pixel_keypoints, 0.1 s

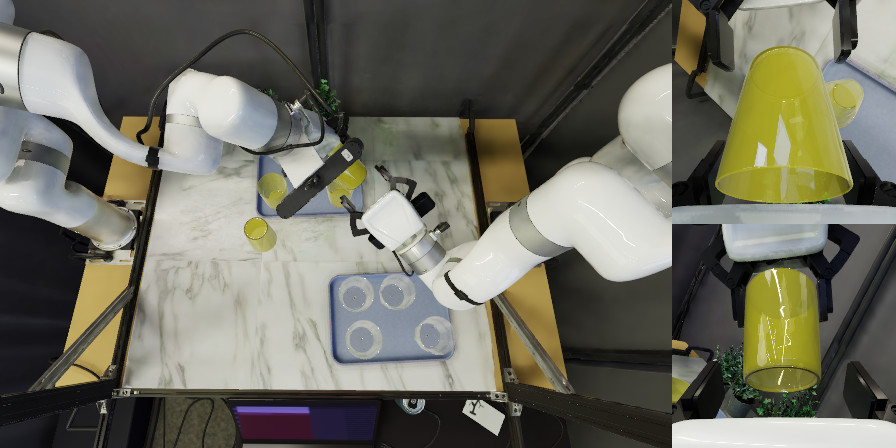R 46 -90 697, -67 -74 -3, 72 -64 -27, 88. L -7 -139 674, 46 3 89, -73 58 36, 74. Camera 872, 0 -33 -94

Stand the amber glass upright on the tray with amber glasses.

R564501483505463486547407485 L465371469485407469510374483
